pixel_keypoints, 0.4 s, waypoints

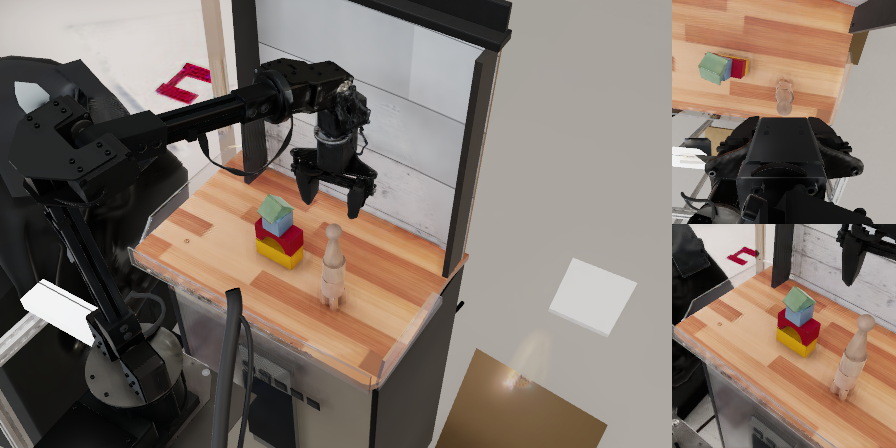R -4 -30 907, 0 68 73, 92 30 -27, 49. Camera 843, 0 -68 -74

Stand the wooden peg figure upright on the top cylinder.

done
